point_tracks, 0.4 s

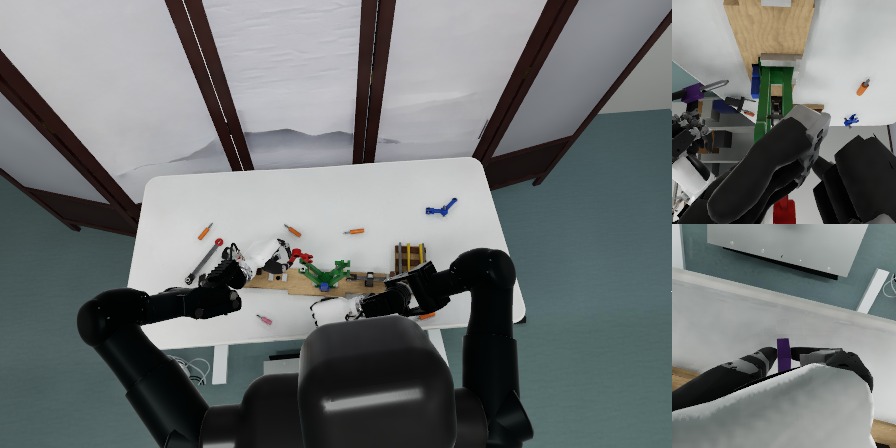R -21 272 1096, -3 38 93, -95 27 -15, 9, tips -18 145 183, -14 175 188, -25 143 149, -46 148 144, -68 151 138. L -120 102 1090, 83 28 49, 2 -88 47, 5, tips 45 125 188, 46 174 194, 49 130 149, 69 135 140, 89 138 130. Camera 1143, 0 -47 -88
0: (329.2, 315.5, 0.985)
1: (333.4, 320.9, 1.098)
2: (323.4, 324.2, 1.094)
3: (-0.018, 0.145, 0.183)
4: (-0.014, 0.175, 0.188)
5: (-0.025, 0.143, 0.149)
6: (-0.046, 0.148, 0.144)
7: (-0.068, 0.151, 0.138)
10: (251.5, 250.5, 1.032)
11: (292.5, 257.1, 1.096)
12: (291.9, 265.5, 1.085)
13: (0.045, 0.125, 0.188)
14: (0.046, 0.174, 0.194)
15: (0.049, 0.130, 0.149)
16: (0.069, 0.135, 0.140)
17: (0.089, 0.138, 0.130)

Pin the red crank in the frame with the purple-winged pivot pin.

0: (329.2, 315.4, 0.985)
1: (331.8, 321.4, 1.097)
2: (324.9, 323.7, 1.094)
3: (-0.018, 0.144, 0.183)
4: (-0.014, 0.174, 0.188)
10: (254.2, 253.8, 1.041)
11: (295.3, 261.9, 1.100)
12: (294.5, 268.7, 1.090)
